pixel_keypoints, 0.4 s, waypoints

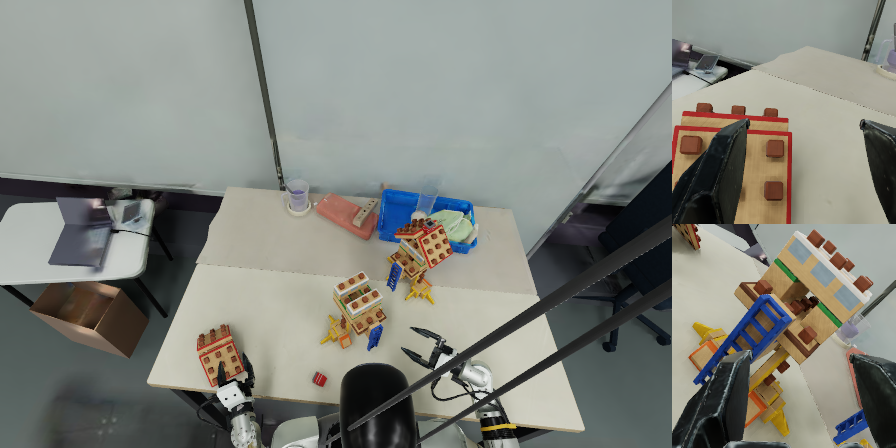R 186 291 845, -85 -36 40, 38 -92 -1, 50. L -265 351 862, -37 -73 57, 92 -36 14, 53. Camera 1016, 3 -66 -75

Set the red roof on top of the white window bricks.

R620709499568691499579653499 L408783524411704531382725519
